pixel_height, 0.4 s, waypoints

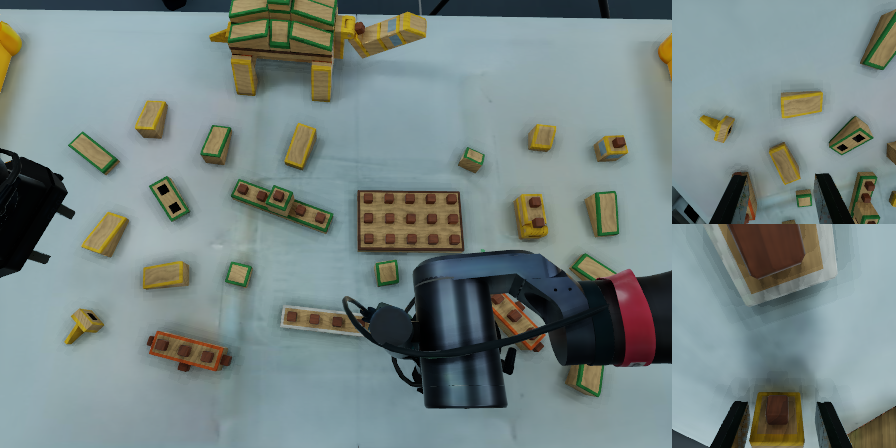R 160 601 -10, 23 97 -11, 43 0 90, 47. L -331 471 130, 0 100 0, 36 0 93, 47. Camera 623, 1 96 29, 100 -1 0

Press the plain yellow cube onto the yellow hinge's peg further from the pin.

R449358020500500500497 L048233152500500500501
